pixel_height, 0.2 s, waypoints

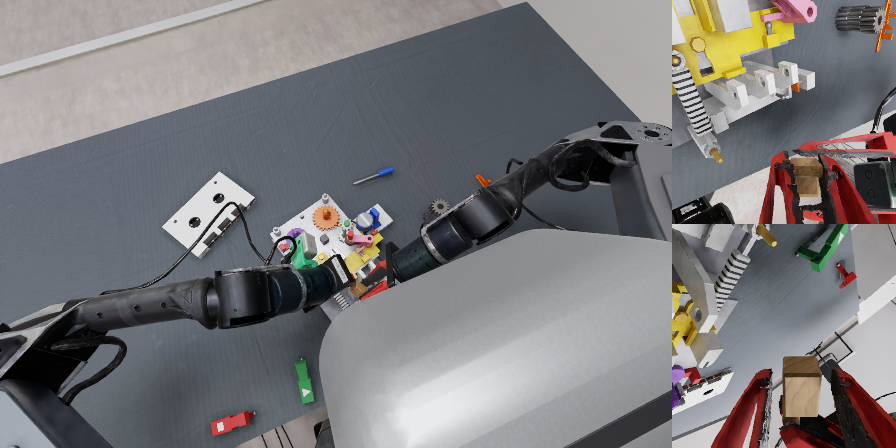R 52 591 112, -69 63 -35, -9 -55 -83, 29. L 21 578 126, 59 76 28, 68 -65 36, 14. Camera 773, 0 93 38, 100 0 0

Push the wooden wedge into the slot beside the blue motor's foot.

R377282202500501499501 L348281196501501500486
